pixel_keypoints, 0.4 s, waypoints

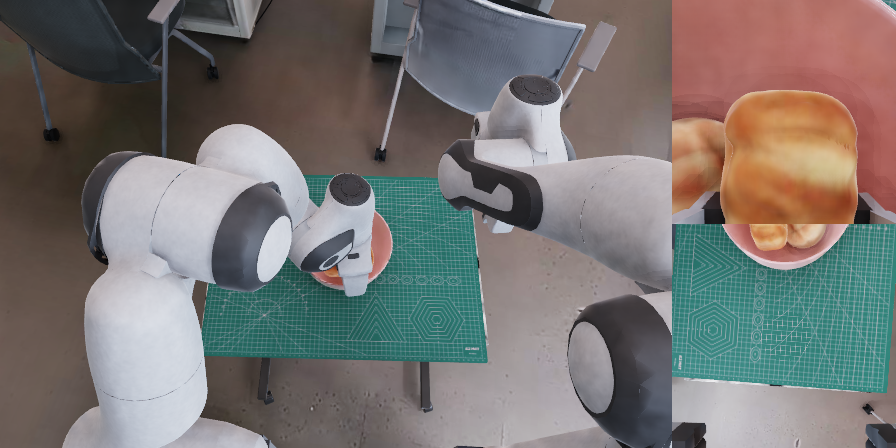R 270 -54 986, 0 46 89, -5 -88 46, 77. L 23 72 1136, 0 46 89, 15 88 -45, 49. Camera 1120, 0 -46 -89

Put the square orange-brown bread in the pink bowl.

R665400500651493498642421501 L512509491514577487507519496
